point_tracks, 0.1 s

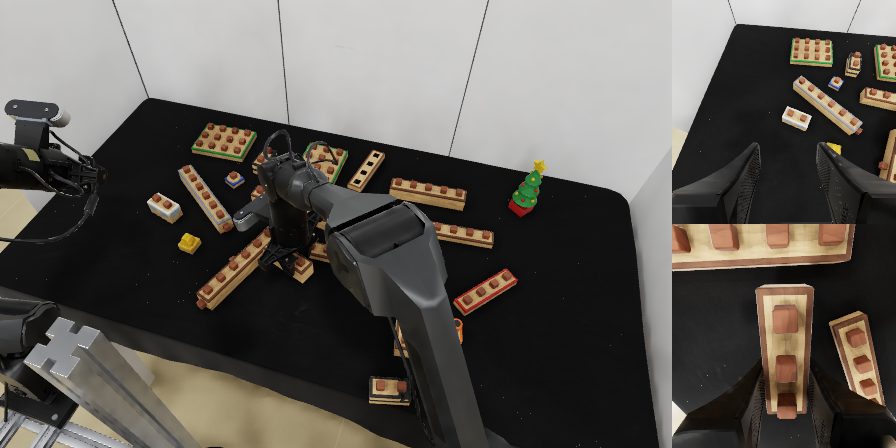R -74 69 828, 1 65 76, 62 -60 51, 31. L -399 -80 727, 9 -4 99, 99 11 -9, 48. Camera 736, 0 -63 -77
0: (289.1, 218.4, 0.737)
1: (285.4, 271.6, 0.815)
2: (304.1, 253.4, 0.841)
10: (26.9, 167.4, 0.607)
11: (104.9, 176.0, 0.724)
12: (64.6, 171.7, 0.730)

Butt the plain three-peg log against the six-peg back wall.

0: (287.2, 219.1, 0.742)
1: (288.9, 265.1, 0.829)
2: (296.1, 258.0, 0.839)
10: (26.9, 167.5, 0.607)
11: (104.9, 176.1, 0.724)
12: (64.6, 171.7, 0.730)
